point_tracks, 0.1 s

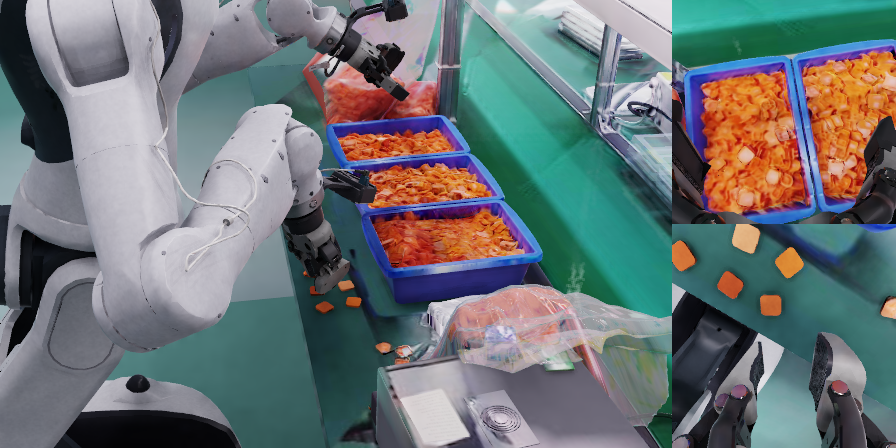R -18 77 1275, 23 72 66, 67 37 -64, 37. L 121 -252 1563, 82 47 34, 5 53 -85, 121. Camera 787, 0 -86 -51
0: (302.8, 216.8, 1.197)
1: (310.7, 268.6, 1.294)
2: (336.7, 284.8, 1.257)
10: (349.2, 46.9, 1.522)
11: (408.5, 98.9, 1.503)
12: (399.4, 68.1, 1.622)

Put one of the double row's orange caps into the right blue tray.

0: (299.3, 220.8, 1.207)
1: (307.1, 272.2, 1.304)
2: (333.0, 288.2, 1.267)
